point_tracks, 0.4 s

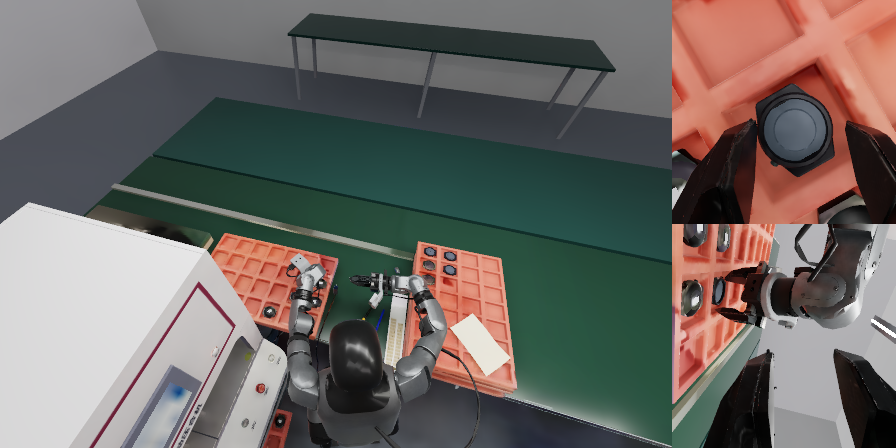R 61 200 1009, -98 -6 17, -13 -43 -89, 33. L -133 217 1147, -37 26 89, 70 -55 45, 49. Camera 1104, 0 -63 -78
0: (387.1, 283.3, 0.989)
1: (353.6, 281.9, 1.033)
2: (352.4, 278.2, 0.986)
10: (312.0, 274.3, 1.040)
11: (309.7, 272.0, 1.163)
12: (296.9, 282.8, 1.131)

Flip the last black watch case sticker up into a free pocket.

0: (387.0, 283.3, 0.989)
1: (353.6, 281.9, 1.034)
2: (352.4, 278.1, 0.985)
10: (312.1, 275.2, 1.042)
11: (309.5, 273.0, 1.165)
12: (296.8, 283.8, 1.133)
